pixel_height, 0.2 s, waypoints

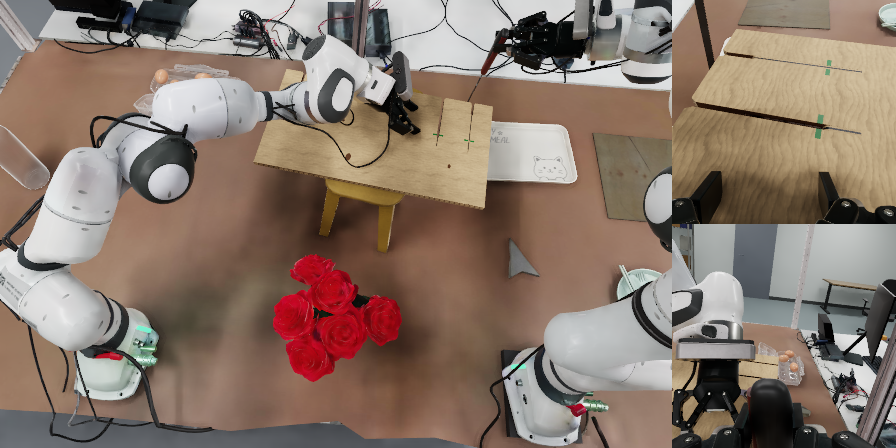R 379 726 812, -93 27 25, 21 -17 96, 31. L 222 939 765, 74 68 0, 0 0 -100, 71. Camera 1196, 2 90 44, 100 -2 0

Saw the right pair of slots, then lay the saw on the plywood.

R501047466498500497469 L415123243500501501499
